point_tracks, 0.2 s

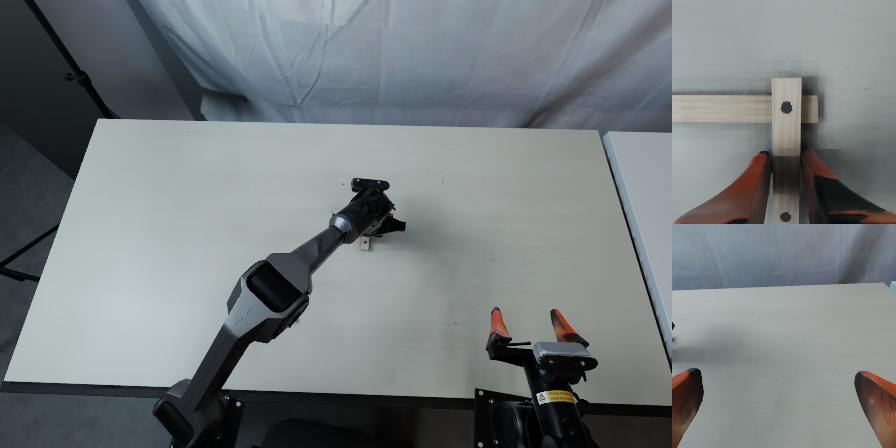R 344 168 685, 4 -75 66, 100 8 2, 99. L 75 11 930, 3 22 98, 99 12 -6, 18. Camera 872, -1 -41 -91
0: (549.9, 386.6, 0.605)
1: (495.0, 315.3, 0.684)
2: (560.6, 320.1, 0.686)
10: (369.9, 217.1, 0.813)
11: (374.7, 229.6, 0.929)
12: (359.3, 227.7, 0.931)

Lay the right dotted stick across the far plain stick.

10: (369.9, 217.2, 0.813)
11: (378.4, 230.2, 0.928)
12: (355.8, 227.2, 0.931)
